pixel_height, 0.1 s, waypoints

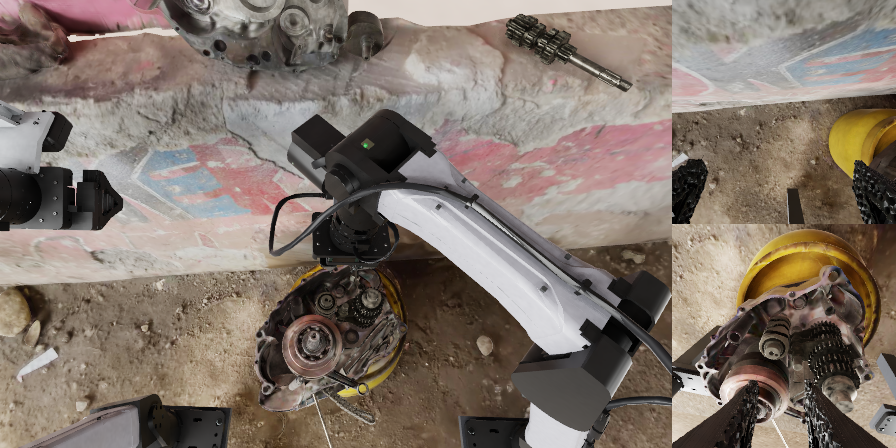R -1 510 185, -16 98 -11, 99 17 4, 32. L -337 393 228, 2 90 44, 100 -1 -3, 94. Camera 705, -2 90 44, 100 2 0

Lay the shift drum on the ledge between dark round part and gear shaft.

R331277178489505499501 L080203312
